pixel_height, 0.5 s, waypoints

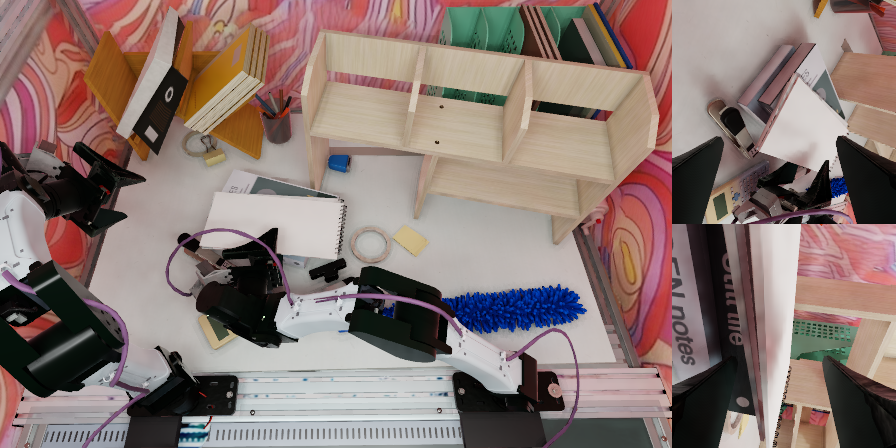R -137 758 394, -5 19 98, -1 -98 19, 71. L -405 642 439, 27 65 72, 59 -70 41, 93. Camera 849, -1 86 50, 100 1 0

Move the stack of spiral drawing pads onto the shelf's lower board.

R273244090499500501497 L126196208500500500496
